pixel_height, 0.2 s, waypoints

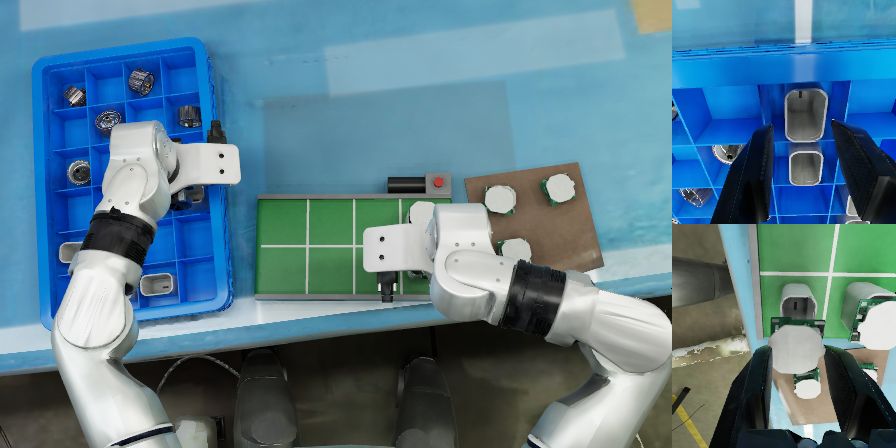R 97 755 101, 1 100 -2, 0 2 100, 33. L -225 798 204, -1 100 1, 10 1 -100, 37. Camera 859, -3 98 19, 100 3 0

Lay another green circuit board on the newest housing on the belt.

R431263092501502500490 L189194047499500500500
